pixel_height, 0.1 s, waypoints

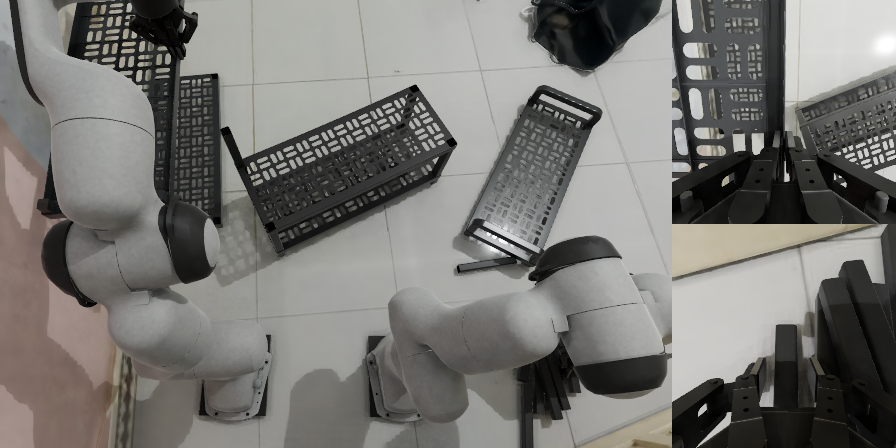R 636 1154 17, -1 82 -57, -100 -1 1, 37. L -313 659 614, 0 100 -1, 100 0 8, 4. Camera 1190, 1 94 35, 100 -1 0

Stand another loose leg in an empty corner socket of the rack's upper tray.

R578373032500500500499 L177050531500500501496
